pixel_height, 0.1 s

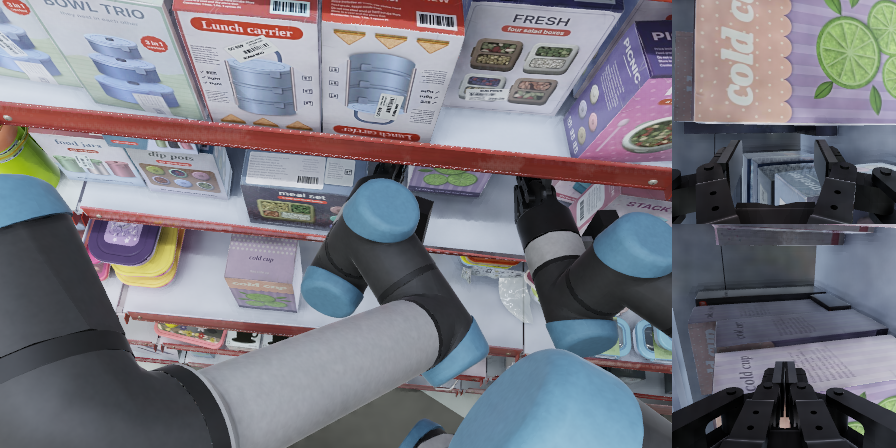R 293 794 425, -7 26 96, -3 97 -26, 1. L 118 797 450, 39 29 87, -3 95 -30, 50. Camera 1291, 2 93 38, 100 -2 0

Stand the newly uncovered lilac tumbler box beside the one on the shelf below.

R518146494501503500499 L409133491501486504500
